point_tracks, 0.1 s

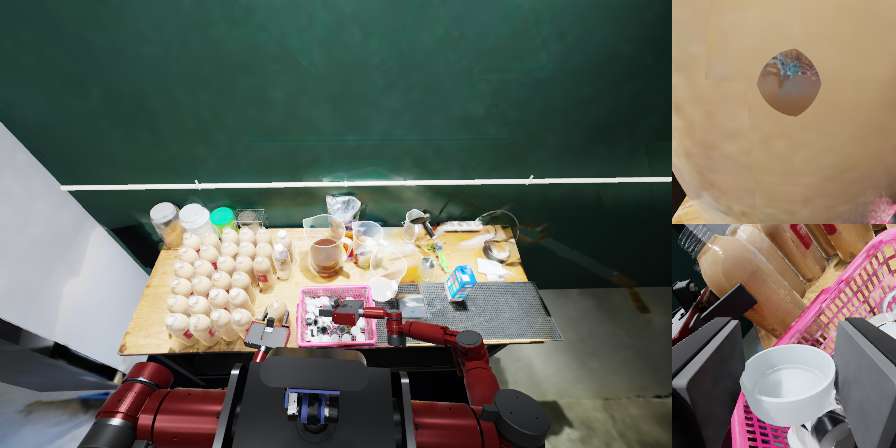R -46 345 1153, -95 5 32, 32 -8 95, 38. L -234 353 1151, 19 -66 73, 98 16 -11, 72. Camera 1269, 1 -64 -77
0: (353.4, 311.9, 1.115)
1: (321.7, 313.2, 1.126)
2: (326.9, 307.9, 1.181)
10: (266.2, 341.6, 1.064)
11: (288.3, 315.0, 1.146)
12: (266.2, 310.6, 1.156)

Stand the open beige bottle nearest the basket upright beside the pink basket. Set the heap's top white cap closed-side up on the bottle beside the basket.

0: (351.7, 312.0, 1.096)
1: (319.7, 309.1, 1.109)
2: (324.1, 310.2, 1.155)
10: (259.2, 351.2, 1.044)
11: (285.9, 326.9, 1.118)
12: (266.3, 318.7, 1.137)
